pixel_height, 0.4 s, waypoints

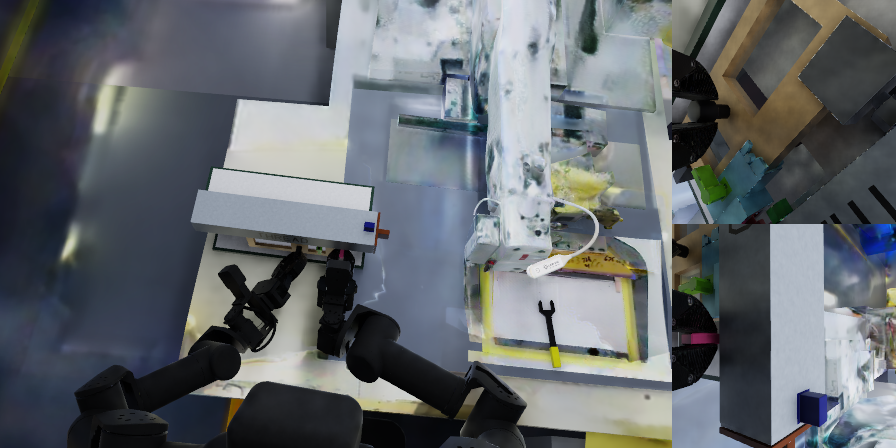R 29 1272 426, 11 51 85, 99 0 -12, 10. L -81 1357 445, 46 35 82, 69 -71 -9, 20. Camera 1441, 1 93 37, 100 -1 0

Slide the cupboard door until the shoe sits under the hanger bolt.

R335254170500498501490 L298258084500500500480
